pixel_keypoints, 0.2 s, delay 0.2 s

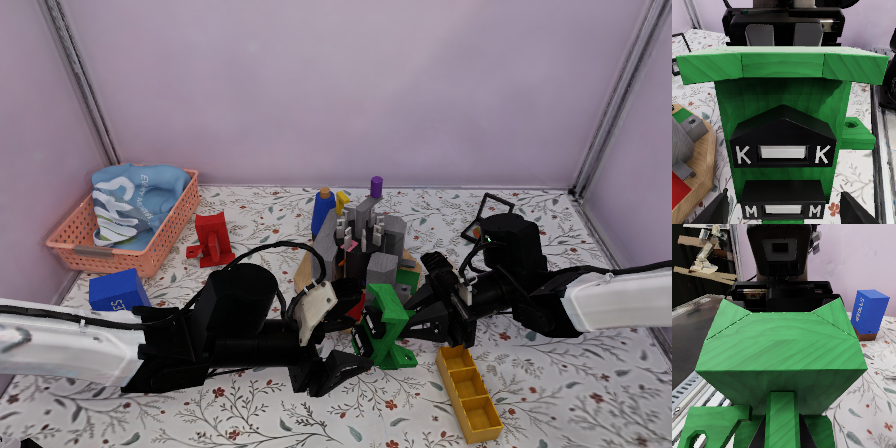R 81 136 599, -95 29 -13, -29 -62 73, 14. L 26 160 595, 89 13 45, 28 62 -73, 68. Camera 679, 0 -76 -65

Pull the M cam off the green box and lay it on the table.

R640609500563660509557642492 L435674499530716500511640495
